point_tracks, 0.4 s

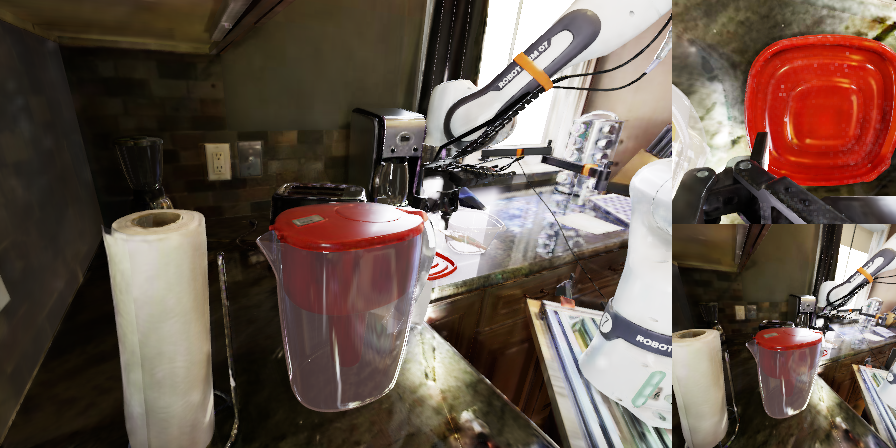R 239 24 808, -1 94 35, -80 20 -56, 88. Camera 399, 3 -93 -36
0: (437.9, 186.5, 0.766)
1: (445.2, 229.0, 0.838)
2: (417.5, 238.3, 0.778)

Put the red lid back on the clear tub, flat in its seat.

0: (431.0, 199.9, 0.778)
1: (439.0, 240.9, 0.850)
2: (409.5, 250.0, 0.793)
